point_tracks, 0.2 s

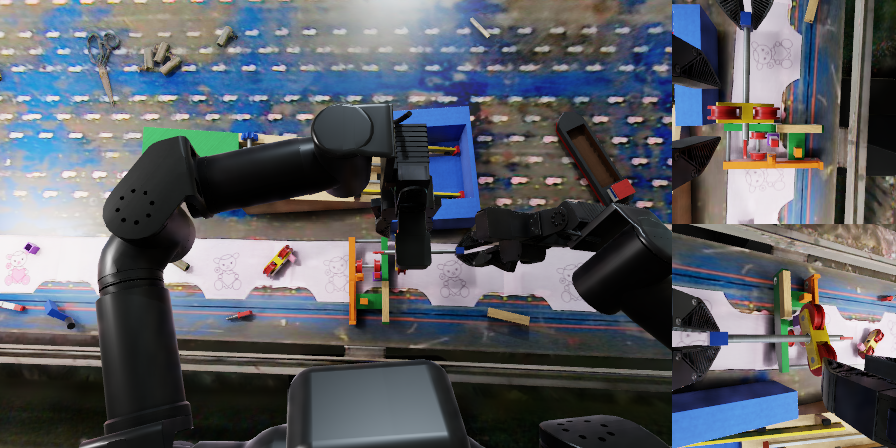R 243 53 933, -44 22 87, 0 -97 24, 12. L 119 10 890, 8 37 93, -100 2 7, 45. Camera 1102, -7 -24 -97
0: (514.0, 239.9, 0.829)
1: (466.5, 260.5, 0.930)
2: (465.4, 243.8, 0.937)
10: (406.1, 202.0, 0.778)
11: (384.3, 230.0, 0.892)
12: (420.8, 229.2, 0.887)

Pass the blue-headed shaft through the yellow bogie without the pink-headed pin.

0: (514.0, 239.9, 0.829)
1: (466.3, 257.4, 0.931)
2: (465.6, 246.9, 0.936)
10: (405.9, 200.3, 0.775)
11: (384.2, 228.4, 0.888)
12: (420.8, 227.6, 0.884)
